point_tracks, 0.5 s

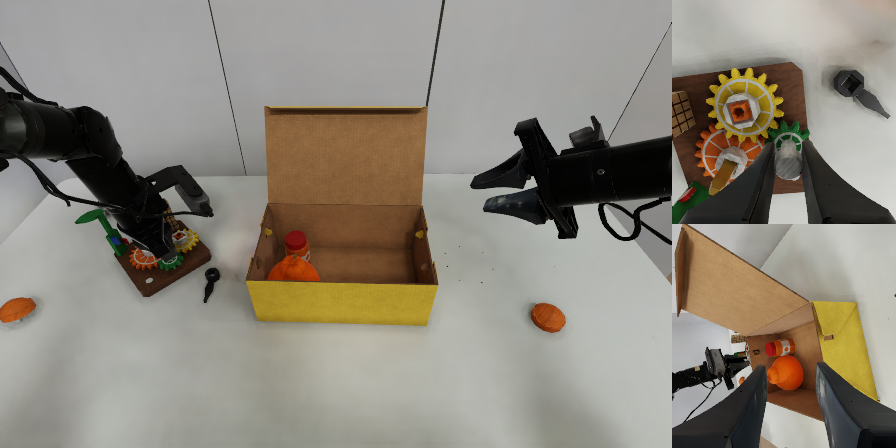R 200 -43 470, -66 7 75, 55 72 42, 35. L -281 39 593, 12 66 74, 61 54 -58, 18. Camera 491, -2 -73 -68
0: (600.6, 175.5, 0.380)
1: (481.4, 175.2, 0.458)
2: (497.1, 206.9, 0.481)
10: (124.8, 195.7, 0.504)
11: (169.5, 254.6, 0.582)
12: (161.7, 241.3, 0.604)

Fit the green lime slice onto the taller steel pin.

0: (600.6, 175.5, 0.380)
1: (481.4, 175.4, 0.458)
2: (497.2, 207.0, 0.481)
10: (124.9, 195.5, 0.503)
11: (170.5, 257.3, 0.577)
12: (160.0, 239.5, 0.606)
